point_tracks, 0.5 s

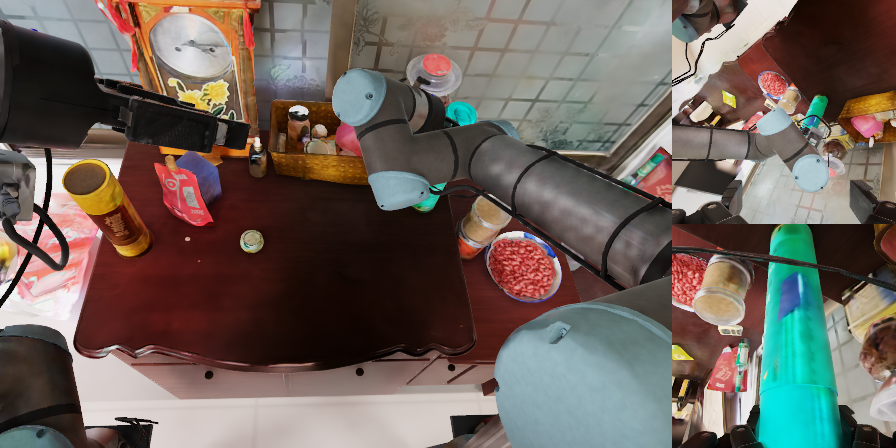R 228 -188 814, 65 -5 76, -53 -75 40, 61. L -109 -91 394, 66 -1 75, -70 -36 62, 87. Camera 959, 8 -51 -86
0: (425.1, 116.2, 0.723)
1: (470.5, 139.4, 0.798)
2: (443.0, 111.1, 0.830)
10: (70.7, 96.7, 0.305)
11: (189.0, 113.5, 0.428)
12: (251.6, 138.7, 0.361)

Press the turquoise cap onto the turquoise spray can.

0: (427.1, 111.3, 0.713)
1: (465.6, 127.6, 0.795)
2: (451.7, 113.1, 0.811)
10: (70.7, 96.8, 0.305)
11: (188.9, 113.6, 0.428)
12: (251.6, 138.7, 0.361)
